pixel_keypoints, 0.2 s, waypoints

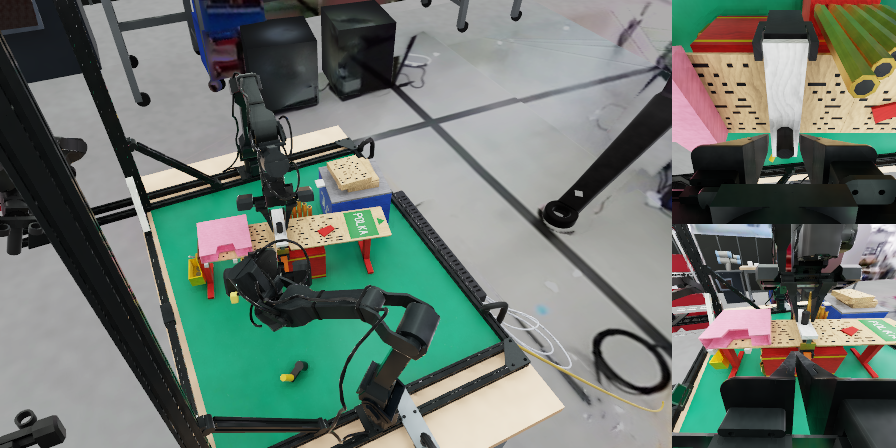R -156 89 1107, -13 -43 89, 99 -10 10, 0. L -143 7 1204, 10 95 30, 98 -14 14, 30. Camera 1052, 0 -70 -71

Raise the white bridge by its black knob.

R434600500429558500437557500 L437434500451502499437505500
